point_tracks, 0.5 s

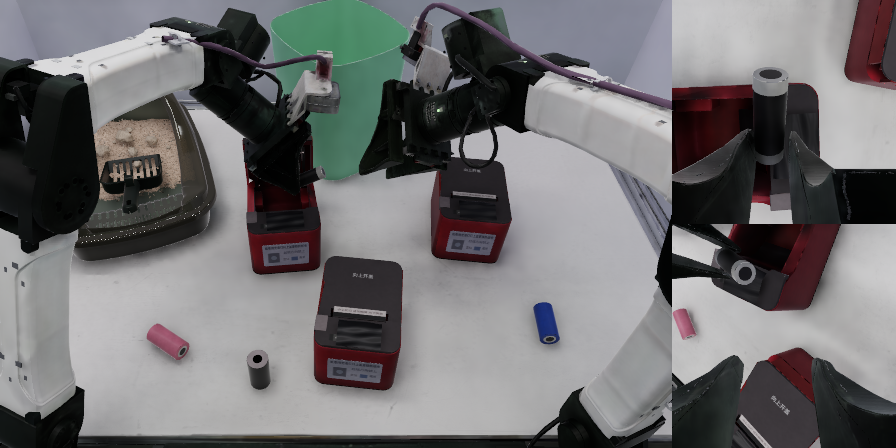R 60 -80 758, -65 12 75, 76 6 65, 46. L -58 -65 814, 68 50 53, 8 67 -74, 18. Camera 699, 2 -69 -72
0: (453.3, 144.1, 0.668)
1: (363.0, 161.0, 0.736)
2: (397.6, 167.5, 0.779)
10: (231.0, 129.6, 0.750)
11: (296.3, 187.3, 0.800)
12: (295.6, 171.0, 0.828)

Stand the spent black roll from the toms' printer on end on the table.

0: (449.2, 148.8, 0.674)
1: (357.6, 164.8, 0.737)
2: (391.4, 171.9, 0.782)
10: (247.3, 155.3, 0.753)
11: (330.1, 186.0, 0.783)
12: (329.7, 176.6, 0.797)
